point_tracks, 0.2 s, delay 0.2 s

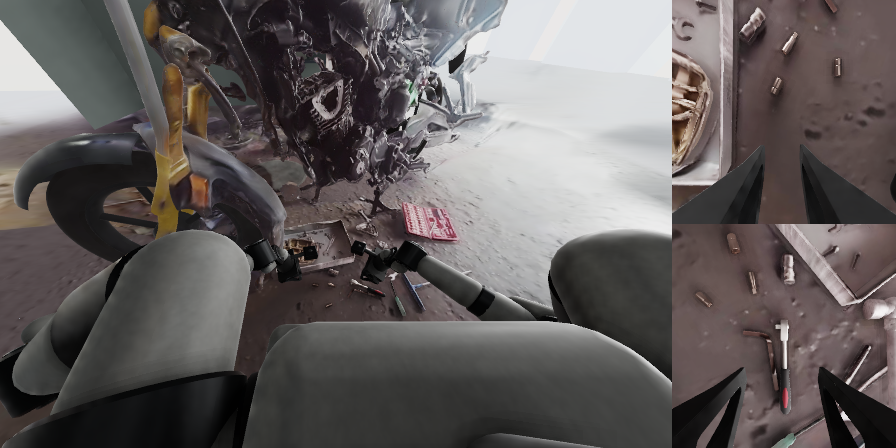R 111 174 692, -39 49 78, 44 -65 62, 59. L -137 184 675, 27 60 75, 32 68 -66, 28. Base. Camera 750, 0 -70 -71
0: (385.3, 260.2, 0.598)
1: (362.3, 280.2, 0.667)
2: (369.6, 263.0, 0.716)
10: (281.4, 260.0, 0.585)
11: (299.1, 281.1, 0.659)
12: (296.6, 269.5, 0.691)
base: (0.000, 0.000, 0.000)

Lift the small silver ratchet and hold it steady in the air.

0: (384.6, 262.8, 0.614)
1: (364.2, 277.5, 0.695)
2: (367.5, 269.6, 0.718)
10: (281.4, 260.0, 0.585)
11: (299.1, 281.0, 0.660)
12: (296.5, 269.5, 0.691)
